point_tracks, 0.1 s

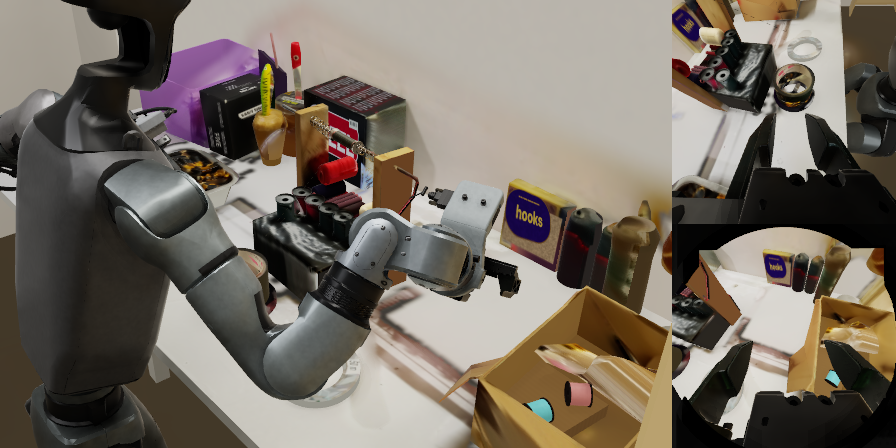R 156 56 877, 38 14 91, 86 30 -41, 82. L -236 -43 1135, 67 74 -7, -63 50 -60, 32. Camera 708, 0 -85 -53
0: (447.1, 264.7, 0.768)
1: (432.9, 259.6, 0.898)
2: (517.2, 289.1, 0.857)
10: (121.4, 134.4, 1.144)
11: (160.9, 203.3, 1.119)
12: (187.5, 186.4, 1.150)

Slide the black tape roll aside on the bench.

0: (447.2, 264.7, 0.768)
1: (433.0, 259.6, 0.898)
2: (517.3, 289.1, 0.856)
10: (130.5, 138.3, 1.139)
11: (163.7, 211.4, 1.114)
12: (192.1, 195.5, 1.142)
